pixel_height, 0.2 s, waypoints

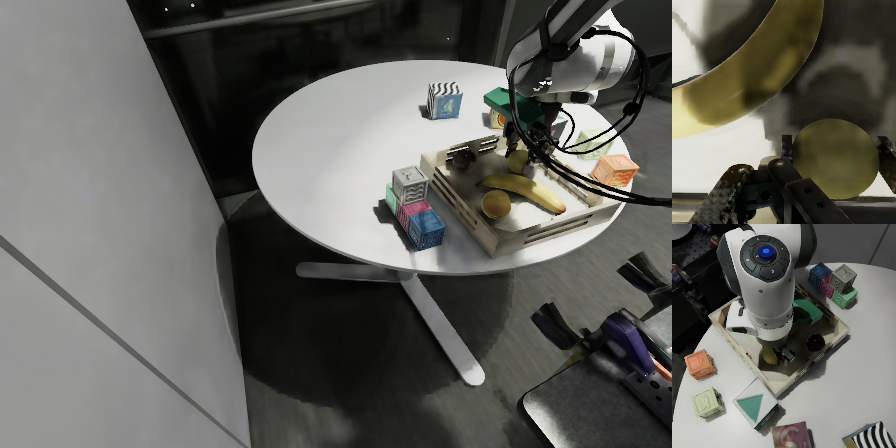R 395 515 670, 0 100 0, -31 0 95, 61. Camera 547, -5 72 69, 100 7 0

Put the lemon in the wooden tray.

R519163028499500499511
